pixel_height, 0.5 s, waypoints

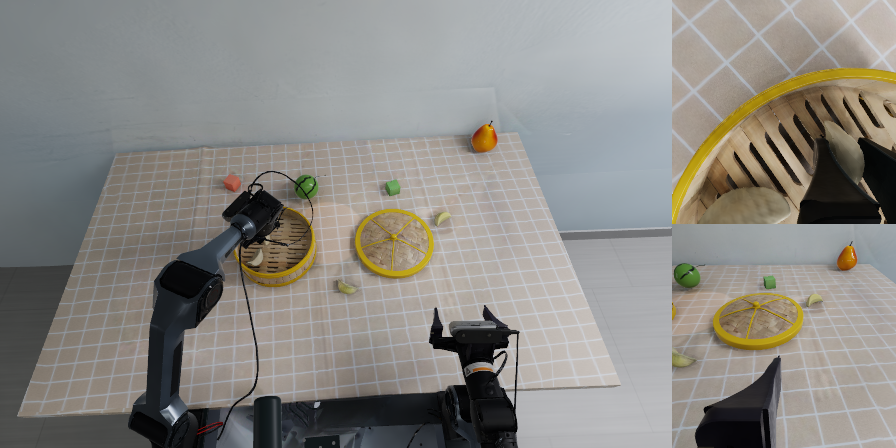R 255 792 276, 2 36 93, 100 -3 0, 100. L -222 889 543, -24 94 26, 60 -7 80, 25. Camera 933, -1 84 54, 100 2 0

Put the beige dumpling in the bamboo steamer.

R461314141 L260229051503499499475
